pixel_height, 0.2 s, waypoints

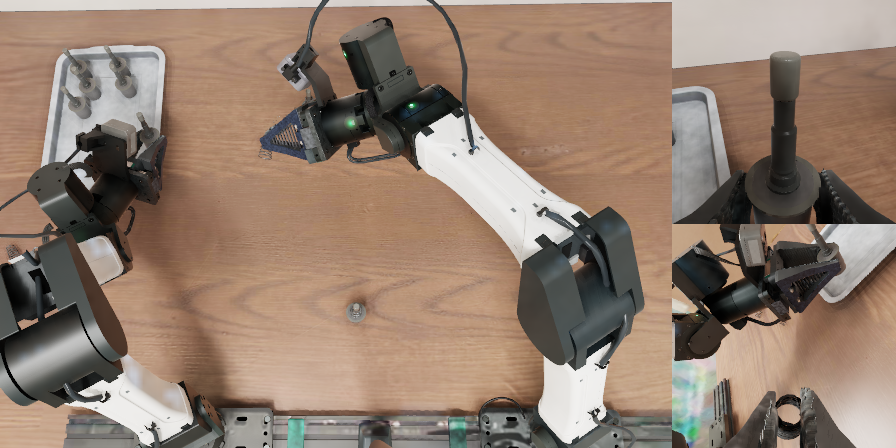R -101 669 344, -91 42 -5, 29 70 66, 14. L -306 776 400, 32 27 91, 95 -4 -32, 26. Camera 888, -2 95 32, 100 2 0

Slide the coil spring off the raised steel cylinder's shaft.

R247134192461520501486 L102120111501468503474
